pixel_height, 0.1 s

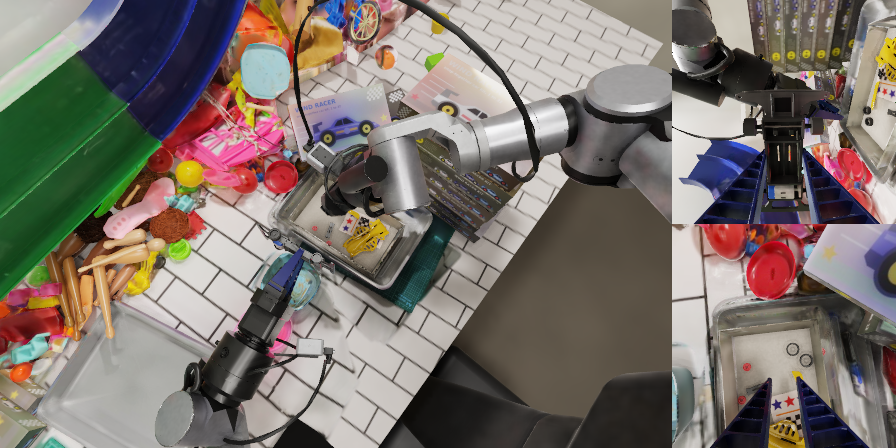R -3 671 308, -39 88 28, 62 2 79, 27. L -57 558 141, 51 0 86, 0 100 0, 36. Camera 771, 1 94 34, 100 -1 0

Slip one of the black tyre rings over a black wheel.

R331196082499505498499 L301257213500500500464
